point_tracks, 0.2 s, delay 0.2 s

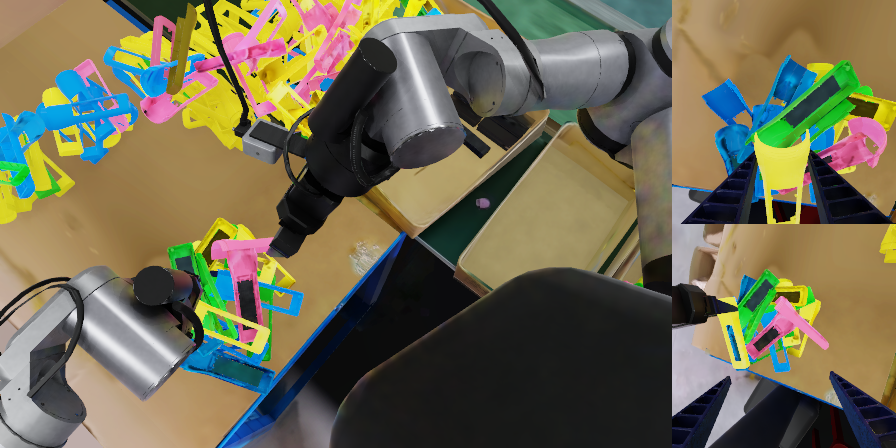R -67 -2 617, -52 38 76, 37 -71 60, 103. L -233 135 685, -17 11 98, 35 -92 17, 48. Camera 878, 0 -35 -94
0: (331.6, 183.8, 0.525)
1: (266.9, 256.4, 0.580)
2: (305.5, 193.2, 0.654)
10: (169.1, 318.6, 0.568)
11: (193.7, 290.3, 0.691)
12: (175.6, 332.7, 0.680)

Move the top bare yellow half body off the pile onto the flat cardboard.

0: (331.6, 184.0, 0.525)
1: (266.8, 256.4, 0.580)
2: (305.5, 193.2, 0.654)
10: (88.7, 338.9, 0.575)
11: (131.5, 333.4, 0.693)
12: (118.8, 345.8, 0.688)
